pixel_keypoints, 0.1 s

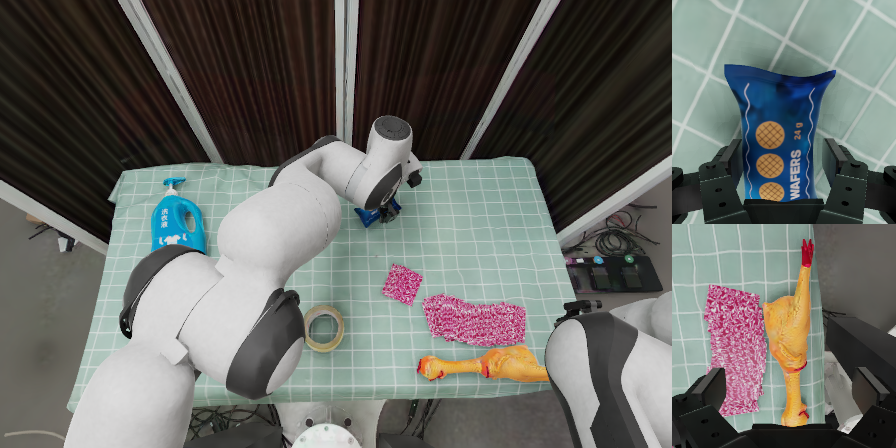R 392 218 608, 2 42 91, -3 91 -42, 85. L 110 -38 961, 2 43 90, 49 79 -38, 54. Camera 890, -2 -43 -90

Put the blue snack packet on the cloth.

R778679500723643502738745498 L543446498547499496532464500
